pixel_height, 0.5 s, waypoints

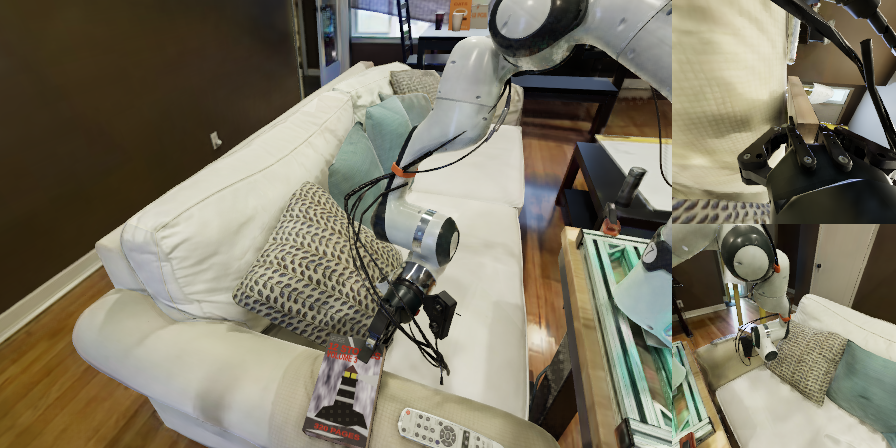R 29 588 392, -57 18 -80, -6 -98 -18, 30. Camera 961, -2 58 82, 100 4 0

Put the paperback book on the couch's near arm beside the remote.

R366359379499496502470
